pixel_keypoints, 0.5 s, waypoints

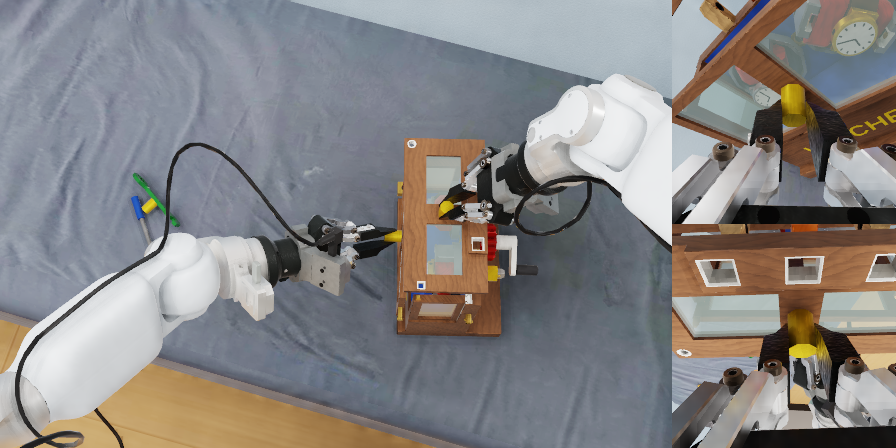R 136 -17 1238, -50 26 82, -3 95 -32, 16. L 70 16 1327, 89 -17 43, -5 89 46, 15. Camera 1417, 0 -32 -95

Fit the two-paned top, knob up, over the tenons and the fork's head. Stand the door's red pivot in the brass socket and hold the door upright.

R669439500608470499609493503 L471544501552530498553509503
